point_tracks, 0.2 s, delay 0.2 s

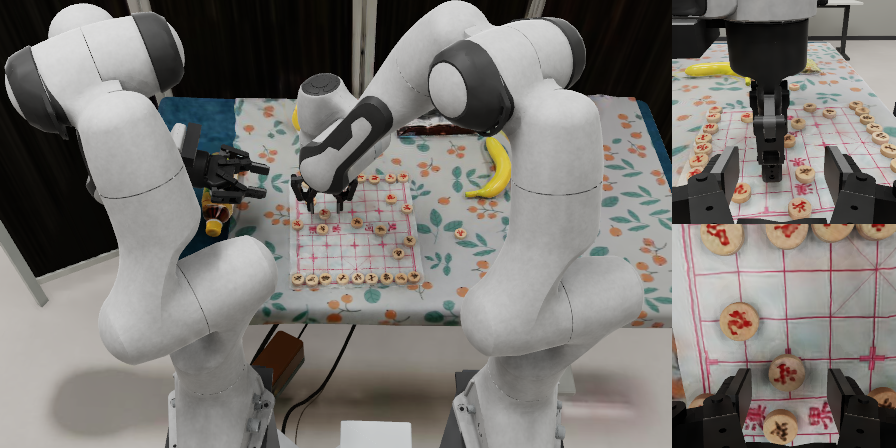R -23 -38 1469, 1 62 78, 100 -1 -1, 46. L -151 -86 1397, 97 18 17, -4 79 -62, 52. Camera 1162, 0 -62 -78
0: (323.7, 166.5, 1.375)
1: (309.5, 206.0, 1.469)
2: (340.9, 205.6, 1.469)
10: (199.8, 169.4, 1.377)
11: (258.2, 194.6, 1.375)
12: (262.0, 167.6, 1.419)

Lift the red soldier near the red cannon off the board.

0: (323.3, 168.9, 1.383)
1: (308.5, 207.7, 1.477)
2: (339.8, 207.7, 1.477)
10: (199.9, 169.5, 1.377)
11: (258.2, 194.7, 1.375)
12: (262.0, 167.7, 1.419)
